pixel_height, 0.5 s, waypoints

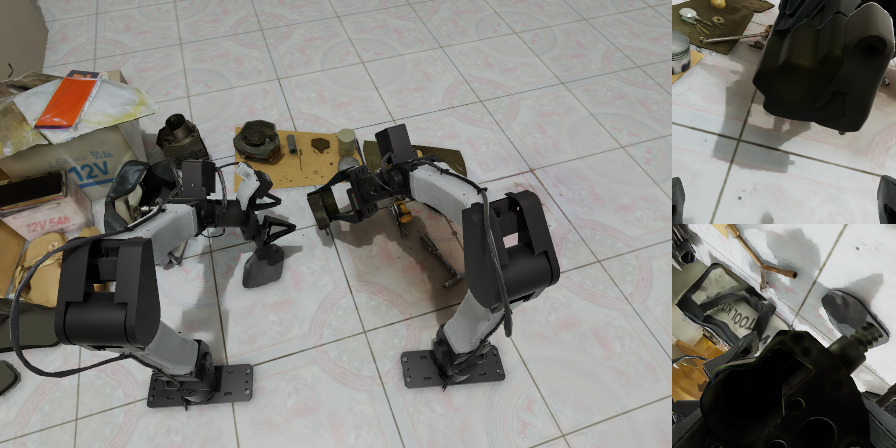R -18 683 490, -85 53 7, 33 63 -70, 63. L -120 698 470, 86 42 28, 41 -25 -88, 95. Camera 835, -1 84 54, 100 1 0

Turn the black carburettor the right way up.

R348209127551473432459 L271221107506532582501
